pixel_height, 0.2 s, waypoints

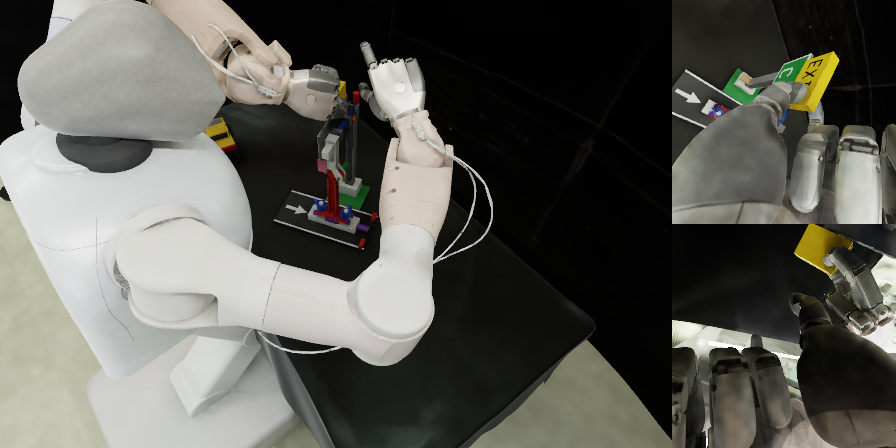R 59 514 777, -24 29 93, -4 95 -31, 56, tips -53 -64 202, -49 -131 201, -22 -78 97, -3 -80 91, 16 -85 80. L -8 609 807, 37 50 78, 92 -6 -39, 11, tips -39 86 191, -39 106 192, -25 78 97, -3 80 93, 15 86 83. Camera 950, -1 79 61, 100 1 0

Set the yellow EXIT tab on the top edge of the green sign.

R368069436500500500503t500499500i500501500 L334101340500500501489t500500500i500500500m500500500
